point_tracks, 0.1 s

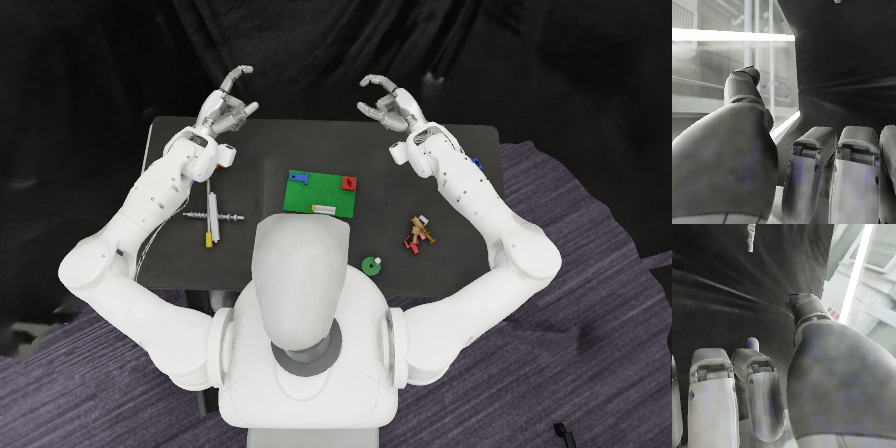R 63 -298 957, -99 -15 -7, -11 90 -42, 53, tips -44 -69 200, -42 -132 198, -17 -77 100, 3 -78 93, 23 -84 83. L -189 -302 942, 96 -24 -13, -15 -87 47, 96, tips -58 44 200, -61 158 197, -20 75 101, 1 77 96, 18 80 85. Camera 1240, 1 -30 -95
0: (412.2, 106.2, 0.966)
1: (363.9, 85.9, 0.973)
2: (361.5, 109.5, 0.942)
3: (-0.044, -0.069, 0.200)
4: (-0.042, -0.132, 0.198)
5: (-0.017, -0.077, 0.100)
6: (0.003, -0.078, 0.093)
7: (0.023, -0.084, 0.083)
10: (207.2, 108.5, 0.958)
11: (253.3, 76.7, 0.969)
12: (256.2, 112.5, 0.915)
13: (-0.058, 0.044, 0.200)
14: (-0.061, 0.158, 0.197)
15: (-0.020, 0.075, 0.101)
16: (0.001, 0.077, 0.096)
17: (0.018, 0.080, 0.085)

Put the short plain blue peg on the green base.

0: (414.0, 105.5, 0.969)
1: (364.8, 91.1, 0.977)
2: (363.3, 108.1, 0.956)
3: (-0.039, -0.079, 0.197)
4: (-0.037, -0.118, 0.196)
10: (207.2, 108.6, 0.958)
11: (253.3, 76.7, 0.970)
12: (256.2, 112.4, 0.914)
